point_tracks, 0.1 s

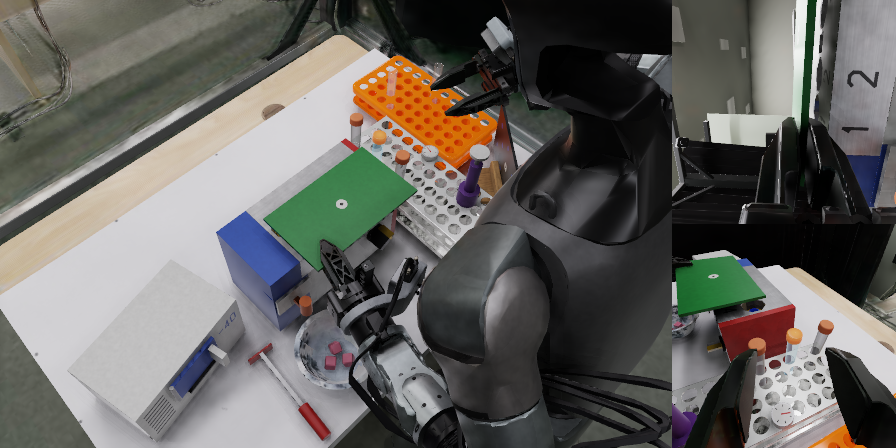R 153 -176 813, -93 38 4, -30 -79 53, 45. L -13 31 710, -46 -74 49, 1 55 83, 4. Camera 773, 0 -55 -84
0: (525.2, 65.4, 0.808)
1: (454.4, 114.2, 0.795)
2: (436.0, 83.2, 0.830)
10: (373.8, 330.0, 0.651)
11: (325.4, 254.3, 0.720)
12: (325.0, 244.2, 0.700)

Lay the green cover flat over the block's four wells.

0: (525.1, 65.2, 0.808)
1: (454.3, 114.2, 0.795)
2: (435.9, 83.1, 0.830)
10: (374.7, 329.9, 0.653)
11: (326.6, 252.8, 0.720)
12: (326.4, 244.5, 0.703)
